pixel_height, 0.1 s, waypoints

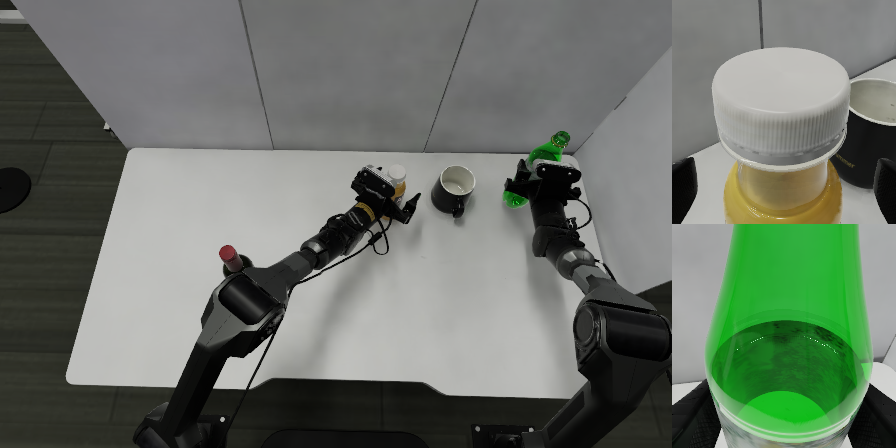R 428 776 488, 16 30 94, 99 0 -17, 60. L 128 823 473, 59 35 73, 77 0 -63, 100. Camera 942, -1 91 42, 100 1 0

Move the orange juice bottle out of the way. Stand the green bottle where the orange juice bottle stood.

R537167167500500500459 L394187107497500502501
